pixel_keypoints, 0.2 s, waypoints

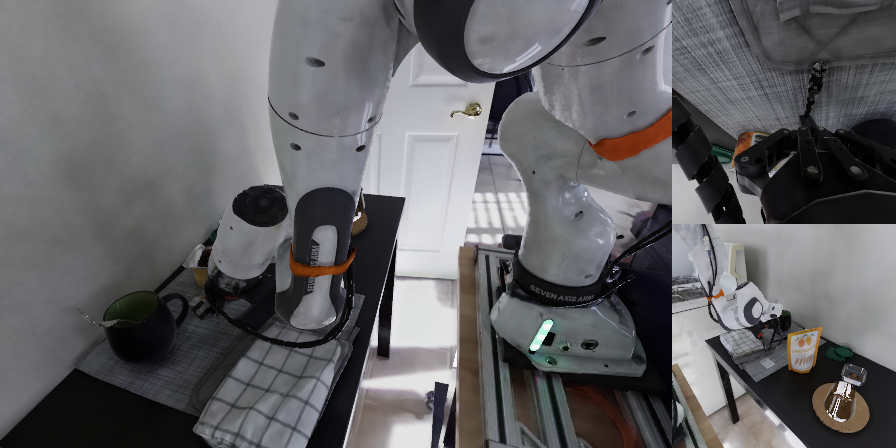R -237 169 695, -41 56 72, -55 47 -69, 6. Camera 534, -4 -84 -54

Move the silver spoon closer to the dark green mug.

R395585499388621496380630502
